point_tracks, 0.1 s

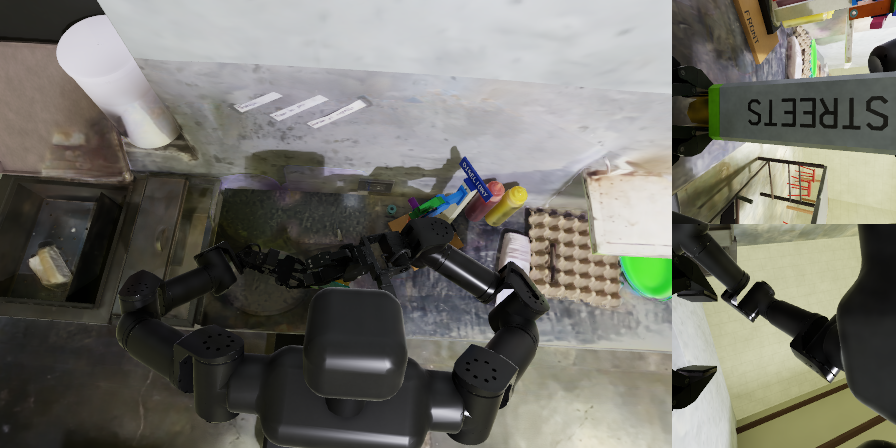R -62 106 870, -94 19 -27, 12 -57 -81, 63. L -62 170 1176, 93 34 16, -27 90 -33, 25. Camera 1284, 1 -34 -94
0: (358.4, 260.7, 0.903)
1: (306.7, 280.8, 0.904)
2: (309.2, 263.1, 0.837)
10: (276.9, 268.1, 1.156)
11: (313.0, 288.3, 1.168)
12: (317.4, 273.9, 1.183)

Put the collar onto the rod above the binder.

0: (370.8, 253.6, 0.969)
1: (319.4, 255.0, 0.949)
2: (332.7, 227.9, 0.911)
10: (277.0, 268.2, 1.156)
11: (314.3, 284.3, 1.172)
12: (316.2, 277.9, 1.179)
